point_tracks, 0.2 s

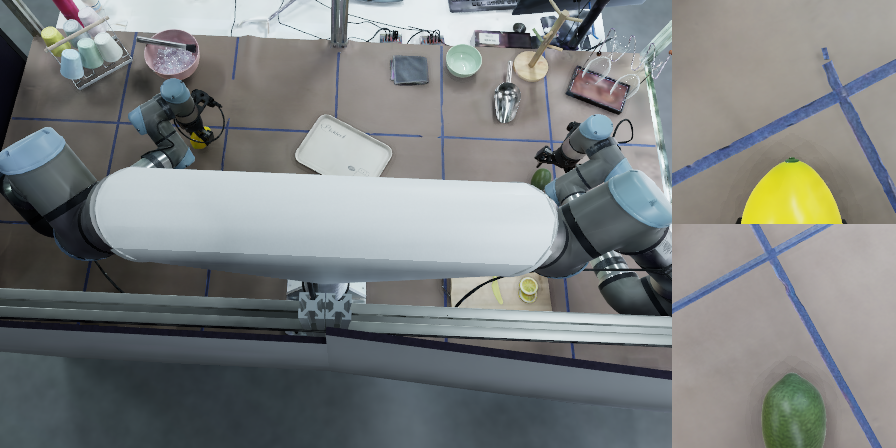R 722 -175 1658, -1 30 95, 86 49 -15, 88. L -483 -305 1759, -1 30 95, 86 48 -14, 60. Camera 1628, 1 -30 -95
0: (566.9, 156.3, 1.543)
1: (535.9, 164.3, 1.666)
2: (565.5, 179.5, 1.650)
10: (191.4, 121.8, 1.644)
11: (209.8, 143.7, 1.753)
12: (191.2, 133.3, 1.764)

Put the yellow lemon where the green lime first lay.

0: (567.0, 156.4, 1.543)
1: (535.9, 164.3, 1.666)
2: (565.5, 179.5, 1.650)
10: (192.2, 122.1, 1.649)
11: (213.6, 146.0, 1.755)
12: (188.7, 132.2, 1.771)
